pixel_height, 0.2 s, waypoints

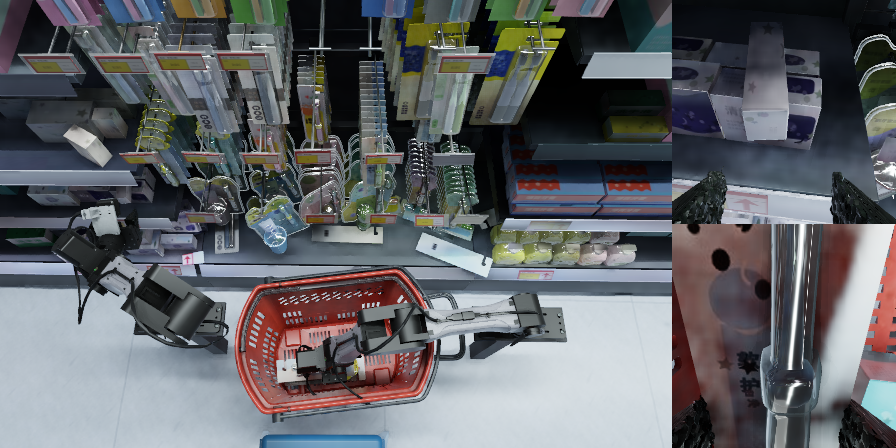R -45 1482 188, -7 100 1, -11 -1 99, 60. L -532 1086 488, -5 44 90, 100 -2 7, 53. Camera 1607, -2 92 39, 100 2 0

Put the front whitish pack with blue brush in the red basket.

R339366118500498492489 L123214528505501502499
